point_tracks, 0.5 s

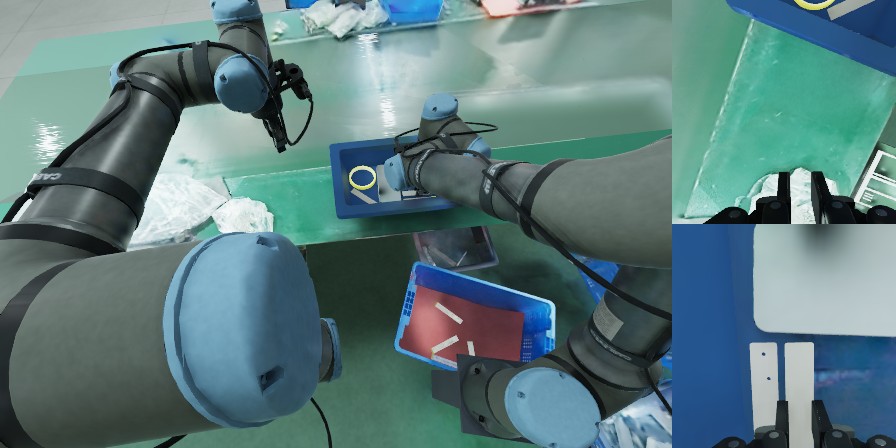R 266 -107 899, 7 51 86, -4 -86 52, 18. L -144 -201 714, 7 45 89, 46 77 -43, 17. Camera 797, -7 -45 -89
0: (426.5, 164.6, 0.796)
1: (420.1, 195.4, 0.889)
2: (417.8, 185.9, 0.909)
10: (265.9, 106.0, 0.607)
11: (282.3, 149.8, 0.706)
12: (276.8, 140.3, 0.722)

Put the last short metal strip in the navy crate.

0: (426.1, 165.6, 0.800)
1: (420.3, 198.1, 0.889)
2: (417.1, 184.9, 0.916)
10: (265.9, 106.0, 0.607)
11: (282.3, 149.8, 0.706)
12: (276.8, 140.4, 0.722)
